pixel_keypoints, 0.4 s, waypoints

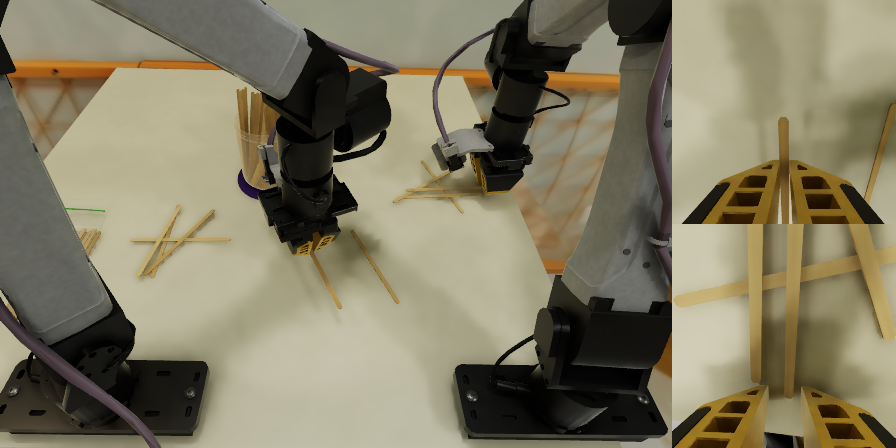R 248 -66 682, -2 70 72, -13 -71 69, 19. L -36 26 546, -3 64 77, 91 -29 29, 4. Camera 454, 3 -69 -72

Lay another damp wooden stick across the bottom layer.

R671347502654455499644429504 L470442517476536512462542514
